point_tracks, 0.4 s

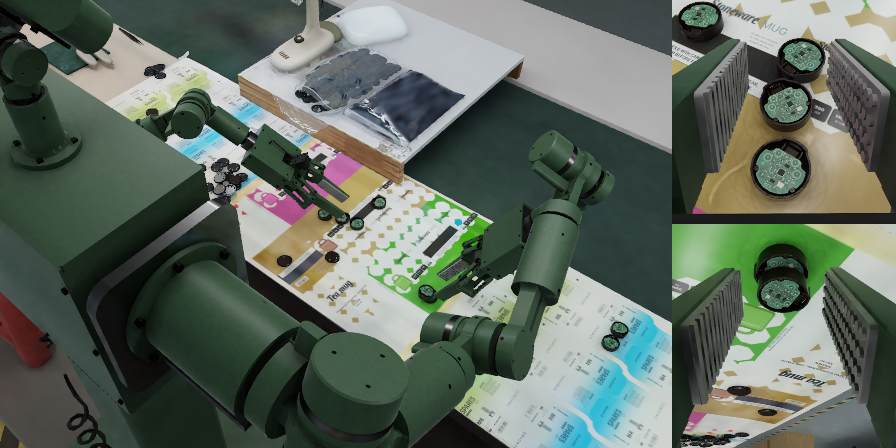R 199 109 1215, -53 48 70, -21 73 -65, 37. L 5 -41 1356, 78 53 33, -21 72 -66, 37. Camera 1022, 0 -67 -74
0: (490.6, 254.6, 1.131)
1: (446.9, 271.9, 1.234)
2: (443.6, 296.5, 1.197)
10: (291.3, 170.6, 1.316)
11: (335.5, 213.5, 1.337)
12: (341.3, 194.0, 1.375)

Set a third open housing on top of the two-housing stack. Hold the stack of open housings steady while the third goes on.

0: (486.8, 257.1, 1.138)
1: (443.6, 273.9, 1.241)
2: (440.2, 298.8, 1.203)
10: (293.0, 176.3, 1.327)
11: (336.8, 219.0, 1.347)
12: (342.7, 199.1, 1.386)
